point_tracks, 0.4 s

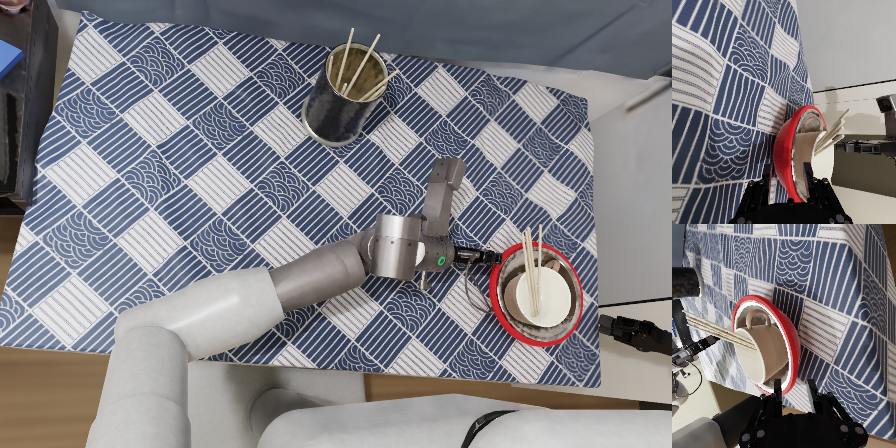R 475 178 885, -80 -22 56, 39 52 76, 29. L 256 57 869, 71 10 70, 70 6 -72, 37. Camera 840, 25 -24 -94
0: (688.6, 349.9, 0.819)
1: (607.4, 320.2, 0.867)
2: (606.8, 330.4, 0.904)
10: (446.2, 252.9, 0.785)
11: (500.5, 258.8, 0.849)
12: (470.4, 255.2, 0.890)

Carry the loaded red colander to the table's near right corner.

done
